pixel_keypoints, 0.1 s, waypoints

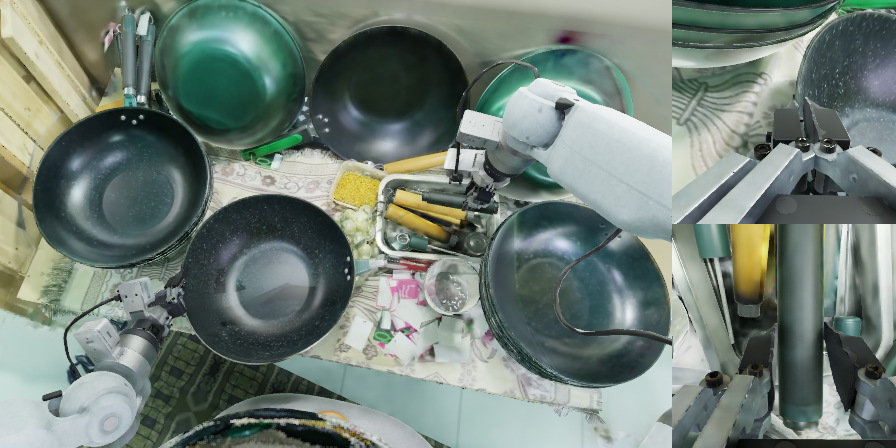R 255 -44 921, -9 35 93, 30 -88 36, 29. L -288 89 891, 14 -56 82, 94 -19 -29, 4. Camera 939, 0 -39 -92

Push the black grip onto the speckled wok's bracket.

R636465461614515467614493461 L321637499354570501345572499
